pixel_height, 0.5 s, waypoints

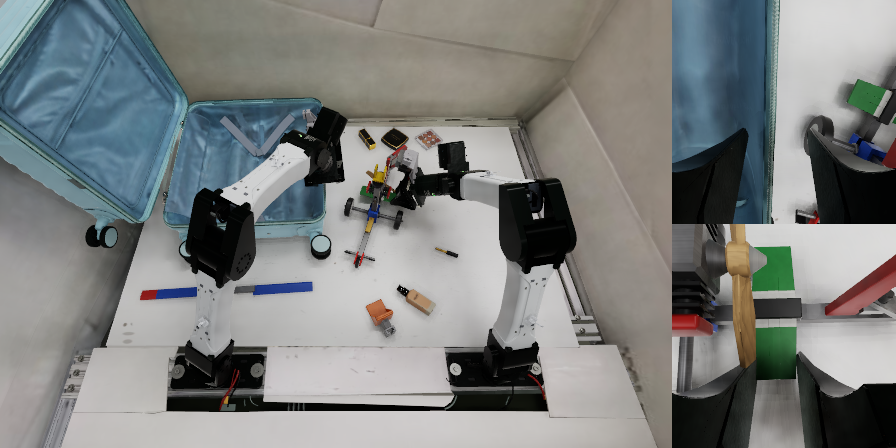R 160 817 567, -82 51 28, 32 0 95, 32. L -32 738 569, 6 83 56, 99 -11 6, 50. Camera 850, -1 86 51, 100 1 0

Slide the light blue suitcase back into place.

R395197034500500500490 L324182115495503504516
